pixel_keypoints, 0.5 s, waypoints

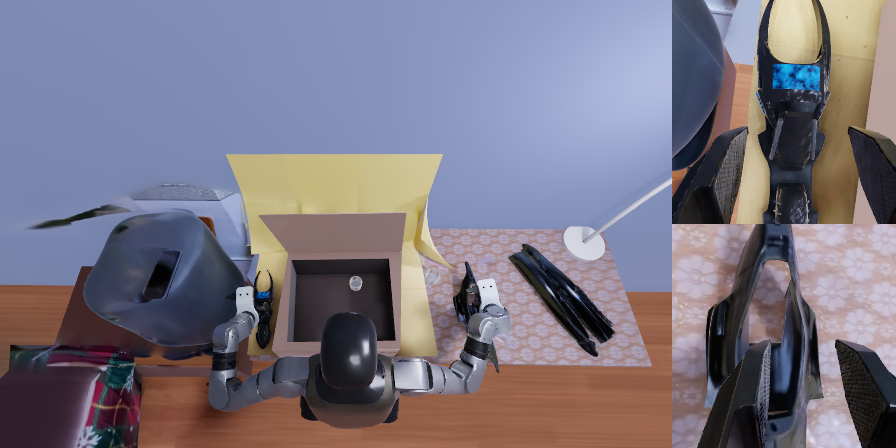R 459 236 1137, 17 -13 98, 97 -17 -19, 34. L -249 256 1151, 6 -12 99, 99 -13 -7, 57. Camera 1219, -2 -47 -88

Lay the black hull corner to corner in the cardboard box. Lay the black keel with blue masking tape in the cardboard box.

R655640539638621535655617535 L418649540438626536417628535
